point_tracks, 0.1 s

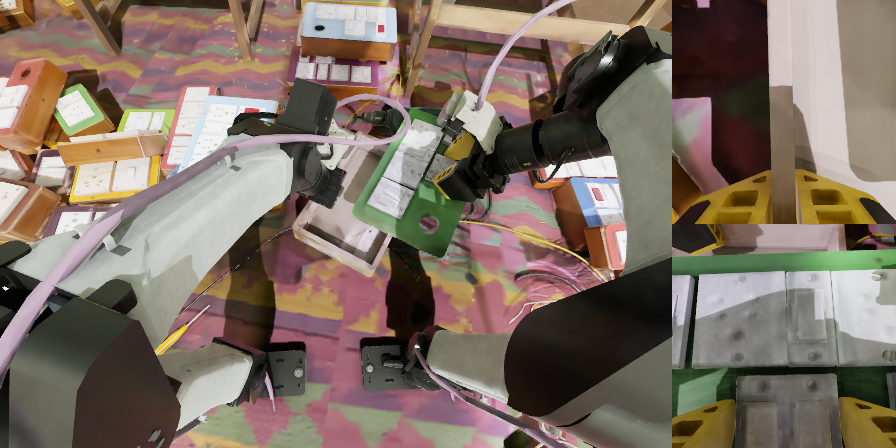R 177 -90 438, -53 4 85, 47 -81 33, 53. L -20 -73 528, 21 2 98, 87 45 -20, 8. Camera 564, 2 -41 -91
0: (531.6, 146.7, 0.336)
1: (438.5, 185.1, 0.426)
2: (454.0, 151.1, 0.450)
10: (305.8, 173.9, 0.411)
11: (332.0, 189.4, 0.525)
12: (319.5, 183.3, 0.531)

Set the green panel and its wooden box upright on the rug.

0: (512.7, 168.0, 0.369)
1: (431.3, 190.8, 0.459)
2: (437.1, 176.7, 0.471)
10: (307.7, 181.2, 0.436)
11: (330.6, 189.3, 0.551)
12: (321.8, 185.3, 0.555)
